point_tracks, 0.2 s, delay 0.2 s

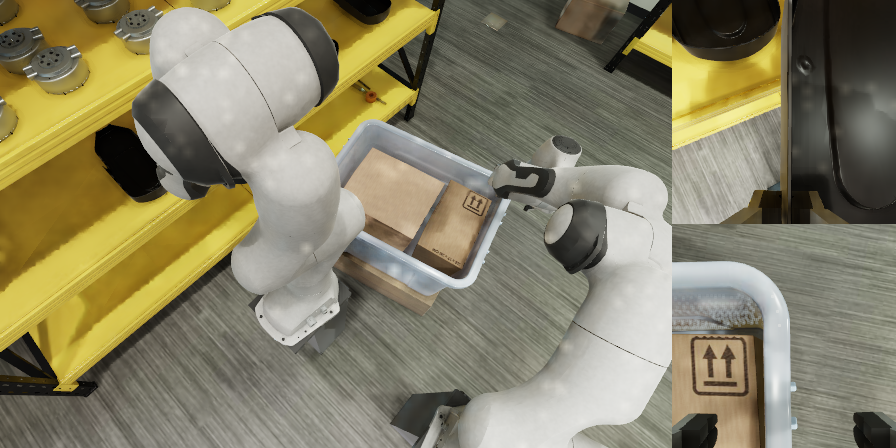R 546 -71 1155, -3 43 90, 85 49 -20, 78. L -303 -144 967, 12 29 95, 92 -39 0, 4. Camera 1377, 0 -42 -91
0: (532.9, 180.3, 1.047)
1: (498.5, 193.5, 1.165)
2: (528.5, 208.5, 1.145)
10: (196.1, 145.3, 0.854)
11: (222.7, 166.4, 0.967)
12: (213.9, 170.1, 0.967)

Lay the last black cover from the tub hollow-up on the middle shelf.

0: (523.0, 185.9, 1.114)
1: (492.2, 198.2, 1.234)
2: (521.0, 211.8, 1.212)
10: (143.5, 180.8, 0.805)
11: (172.0, 199.0, 0.921)
12: (164.6, 203.2, 0.918)
